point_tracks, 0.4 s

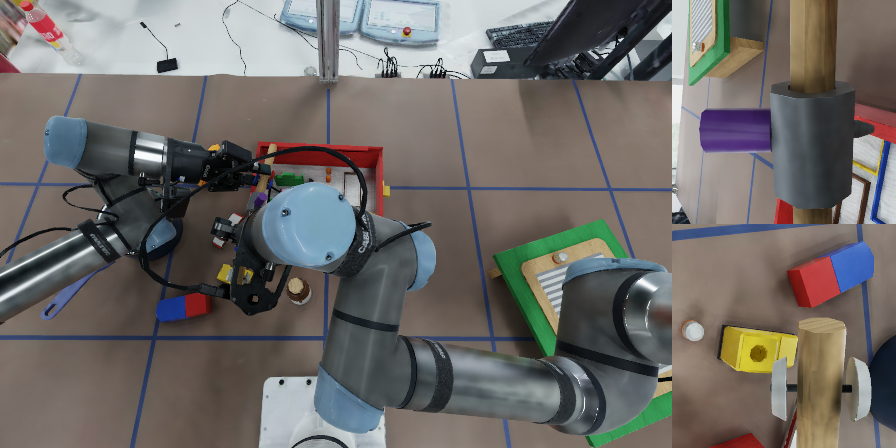R -157 31 559, -44 10 89, -86 -31 -40, 35. L -151 -98 639, 85 8 52, -50 41 76, 41. Camera 788, 1 -36 -93
0: (263.9, 237.3, 0.452)
1: (262.4, 246.3, 0.570)
2: (232.0, 237.1, 0.548)
10: (197.3, 164.8, 0.577)
11: (256.5, 183.3, 0.662)
12: (266.3, 167.2, 0.616)

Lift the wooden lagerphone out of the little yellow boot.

0: (263.8, 237.3, 0.452)
1: (252.9, 243.4, 0.563)
2: (241.8, 240.1, 0.555)
10: (200.1, 166.0, 0.579)
11: (258.7, 184.3, 0.665)
12: (268.6, 168.4, 0.619)
